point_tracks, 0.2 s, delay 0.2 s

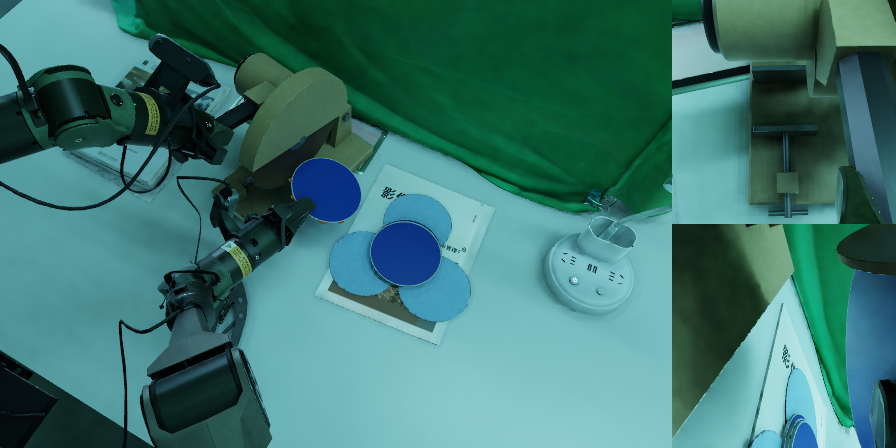R -49 -26 841, 67 -54 52, 32 -43 -85, 3. L -159 -124 712, 42 -7 91, 76 58 -30, 24. Camera 829, 1 -47 -88
0: (246.2, 250.6, 0.779)
1: (302.3, 210.3, 0.851)
2: (306.3, 203.6, 0.831)
10: (147.9, 119.8, 0.603)
11: (226.3, 138.4, 0.705)
12: (203.3, 120.8, 0.718)

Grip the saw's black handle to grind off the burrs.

0: (251.2, 254.5, 0.770)
1: (307.0, 212.9, 0.842)
2: (310.6, 207.0, 0.825)
10: (148.0, 119.6, 0.603)
11: (220.0, 133.5, 0.709)
12: (209.5, 125.5, 0.715)
